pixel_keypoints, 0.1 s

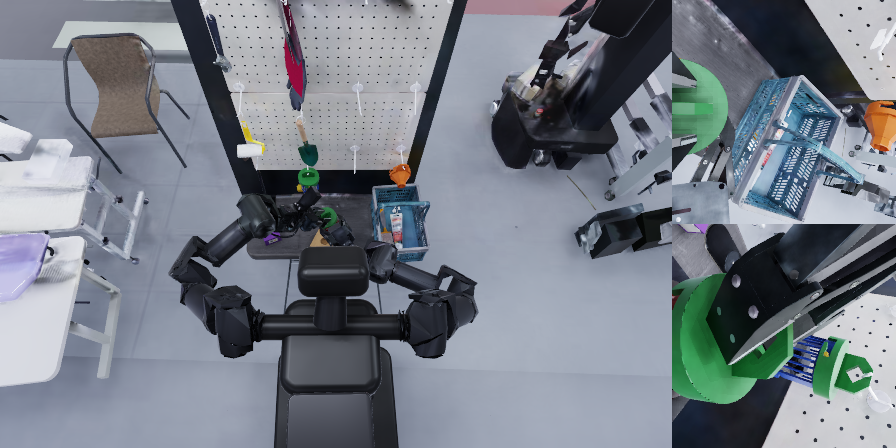R -24 -6 1387, -45 -59 67, 80 -60 2, 62. L -45 -25 1321, 61 -3 79, 55 74 -39, 35. Camera 1480, 0 -46 -89

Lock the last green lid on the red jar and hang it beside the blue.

R509527500489502500498493500 L463491494491500493482479496
